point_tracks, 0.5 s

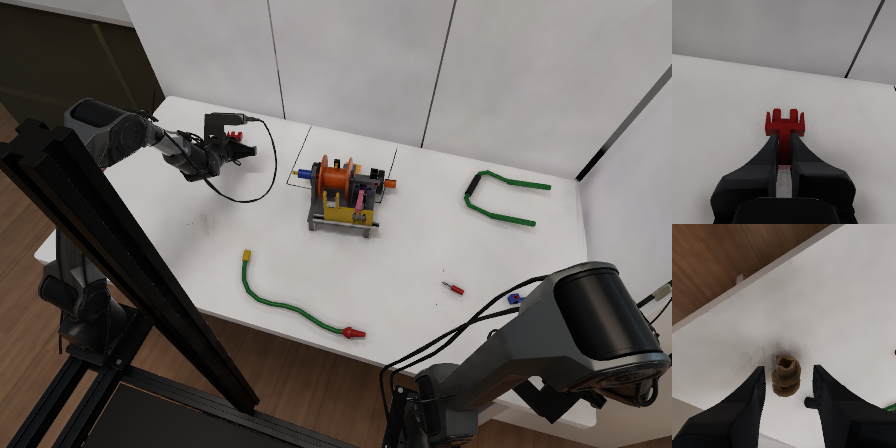R 372 257 750, -4 26 97, -70 -70 16, 43. L -273 -214 1069, 8 -41 91, 100 7 -5, 10. Camera 799, 0 -57 -82
0: (578.4, 369.7, 0.635)
1: (551.9, 377.0, 0.745)
2: (525.3, 351.2, 0.755)
10: (216.0, 153.8, 0.960)
11: (237.3, 142.4, 1.069)
12: (226.2, 141.6, 1.070)

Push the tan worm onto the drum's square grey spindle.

0: (572.1, 368.4, 0.652)
1: (548.6, 376.2, 0.762)
2: (521.5, 351.0, 0.773)
10: (216.0, 153.8, 0.960)
11: (235.5, 142.2, 1.069)
12: (228.0, 141.8, 1.070)
